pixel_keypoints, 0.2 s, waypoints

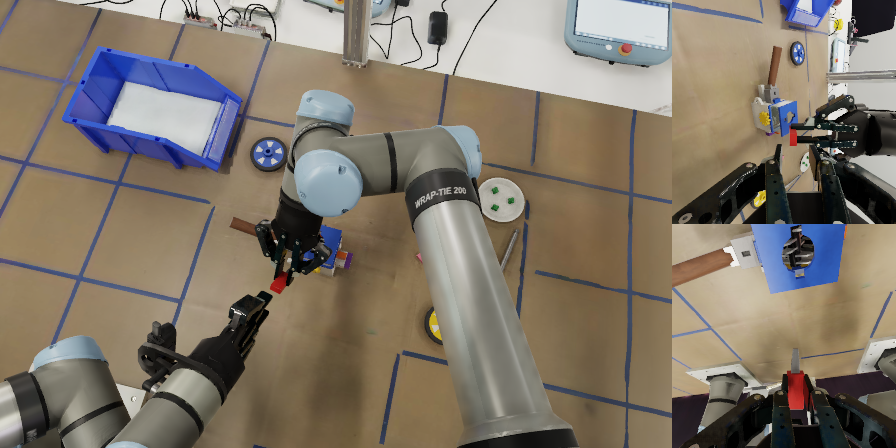R -89 89 758, -25 80 54, 90 40 -17, 20. L -118 132 698, 34 -46 82, 24 -80 -55, 34. Camera 972, 0 -31 -95

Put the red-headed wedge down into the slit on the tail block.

R463493499444572497454579502 L387699507430605510425635502
